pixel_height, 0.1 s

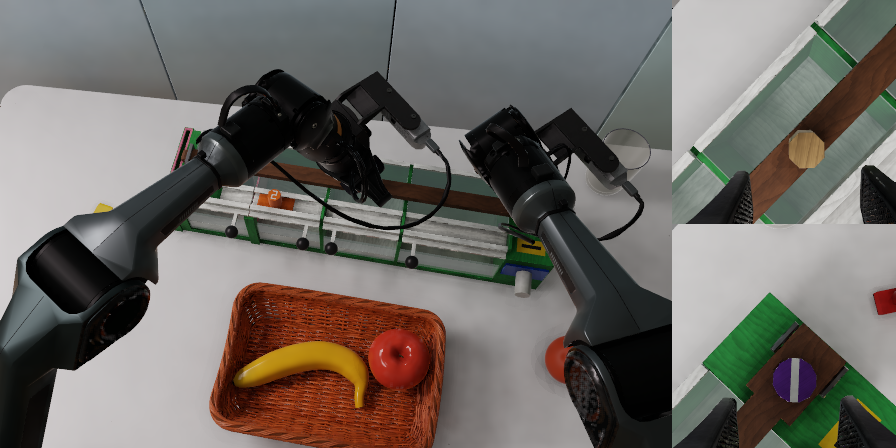R 253 778 391, 39 89 24, 54 -1 -84, 43. L 29 775 431, 29 93 21, 60 0 -80, 42. Camera 939, 0 91 41, 100 0 0

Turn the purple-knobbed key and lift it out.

R535199152499500500493 L362170155500501500490
